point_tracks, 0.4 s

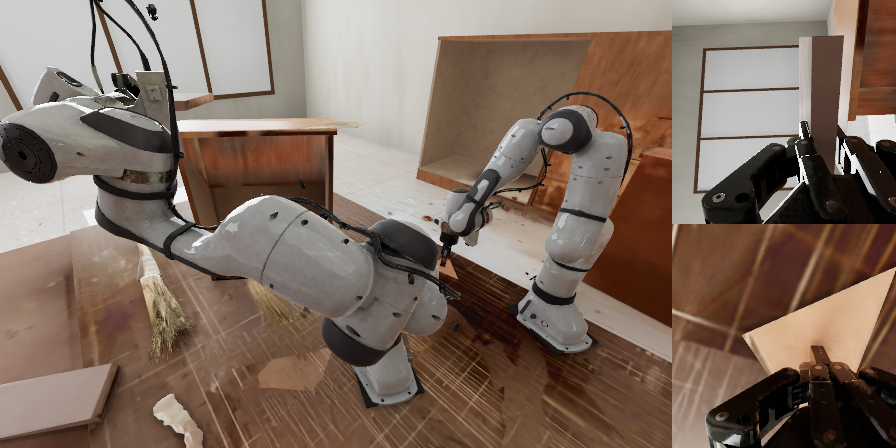R 473 176 1279, -3 89 46, -44 40 -80, 0. L -397 -253 618, -13 -51 85, 0 86 51, 21. Camera 823, 0 -86 -51
0: (448.6, 240.3, 1.225)
1: (443.4, 262.6, 1.287)
2: (442.8, 264.9, 1.271)
10: (121.8, 116.3, 0.516)
11: (153.0, 115.7, 0.628)
12: (146.8, 95.3, 0.608)

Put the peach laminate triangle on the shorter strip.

0: (450.5, 238.4, 1.239)
1: (445.3, 260.6, 1.301)
2: (444.7, 262.9, 1.285)
10: (121.8, 116.2, 0.516)
11: (151.5, 110.6, 0.623)
12: (148.4, 100.6, 0.613)
